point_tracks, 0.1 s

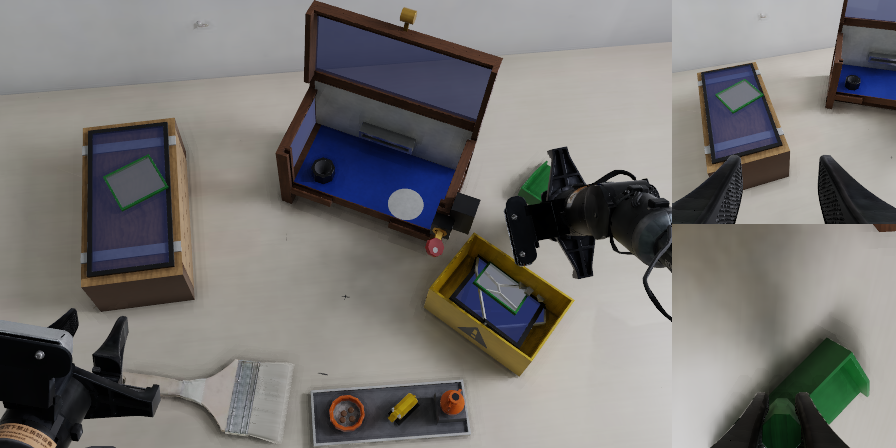R 288 -13 1018, -6 1 100, -19 -98 0, 15. L -223 96 700, 14 -57 81, 99 16 -5, 42. Camera 950, 0 -45 -89
0: (584.6, 211.8, 0.898)
1: (552.8, 227.1, 1.018)
2: (547.8, 201.7, 1.018)
10: (35.5, 431.4, 0.603)
11: (127.4, 333.7, 0.698)
12: (62.2, 322.7, 0.702)

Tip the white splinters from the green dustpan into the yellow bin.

0: (585.6, 212.8, 0.899)
1: (553.6, 221.3, 1.019)
2: (550.7, 206.7, 1.019)
10: (35.4, 431.5, 0.603)
11: (127.5, 333.9, 0.699)
12: (62.1, 322.8, 0.702)
